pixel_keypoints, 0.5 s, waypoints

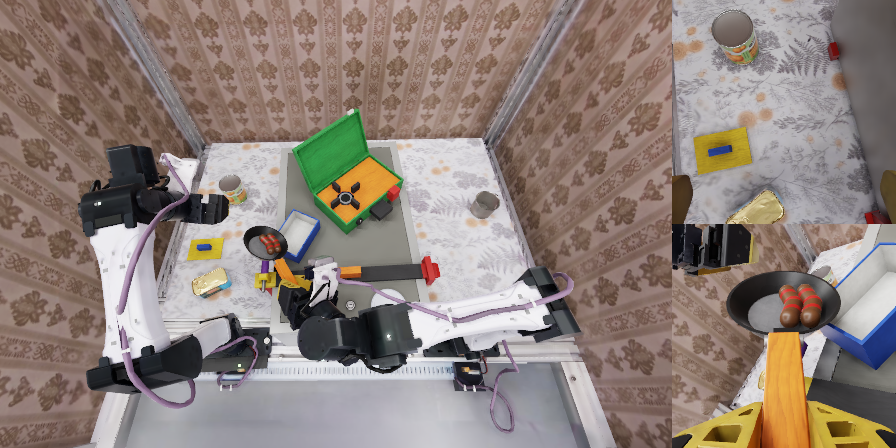R -91 117 569, -65 -45 62, 73 -13 67, 19. L -309 -45 661, 11 -9 99, 99 10 -10, 93. Camera 845, -3 -50 -87

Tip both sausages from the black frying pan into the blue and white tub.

R504635518455581498462580482 L331473500390475500345468500
